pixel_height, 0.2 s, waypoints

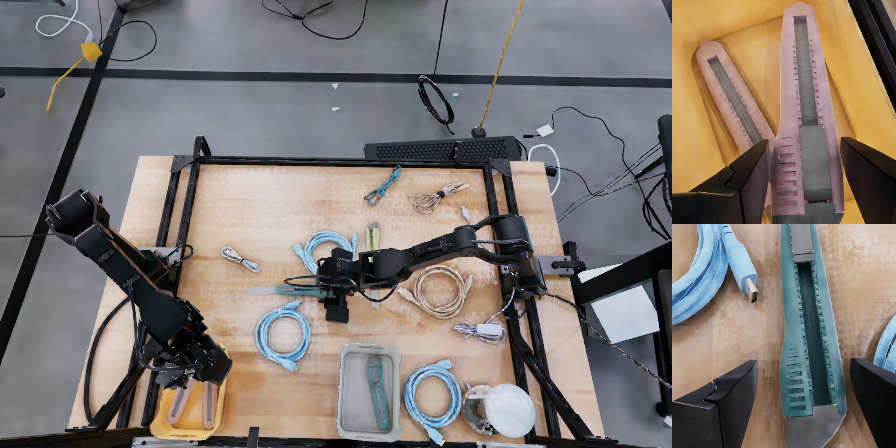R -29 1014 272, -58 81 3, 6 1 100, 49. L -320 958 70, -18 90 -39, -94 -4 35, 35. Camera 1033, 0 91 41, 100 0 0

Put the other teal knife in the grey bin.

R323291016500500500500 L191373071500500500465
